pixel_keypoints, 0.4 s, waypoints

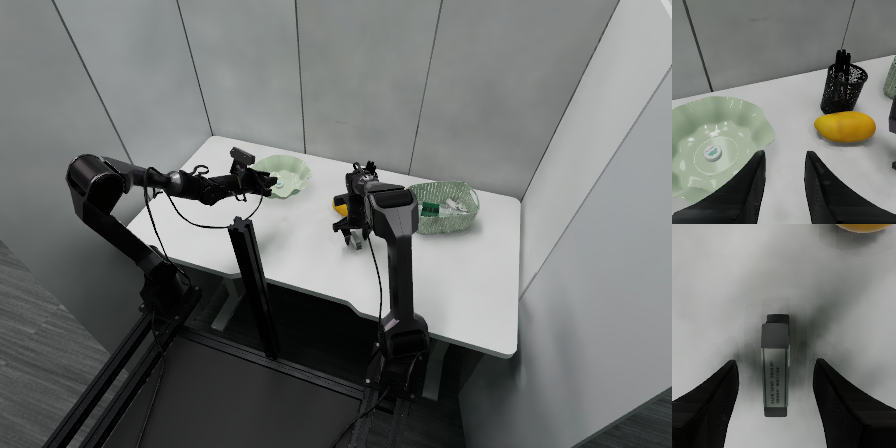R 60 42 1204, 0 69 73, 94 -24 23, 49. L -188 -131 1133, 60 -22 77, 76 47 -46, 26. Camera 945, 0 -68 -74

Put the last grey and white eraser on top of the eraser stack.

R524457442509506449534496451 L401441500441438498428426502
